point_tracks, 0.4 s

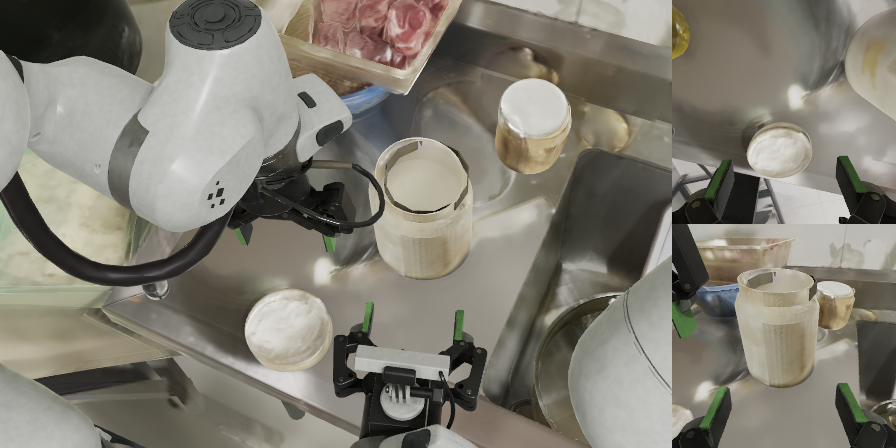R 84 92 862, 16 -74 65, 98 7 -17, 91. L -51 18 892, 11 49 86, 98 8 -17, 91. Camera 891, -11 -50 -86
0: (402.6, 410.8, 0.783)
1: (363.4, 306.0, 0.871)
2: (467.5, 314.8, 0.852)
10: (270.1, 181.7, 0.788)
11: (338.9, 244.6, 0.882)
12: (240.9, 236.5, 0.901)

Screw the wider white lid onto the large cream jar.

0: (402.6, 410.8, 0.783)
1: (363.4, 306.0, 0.871)
2: (467.6, 314.8, 0.852)
10: (268.0, 222.2, 0.845)
11: (333.1, 275.5, 0.941)
12: (240.3, 271.4, 0.956)
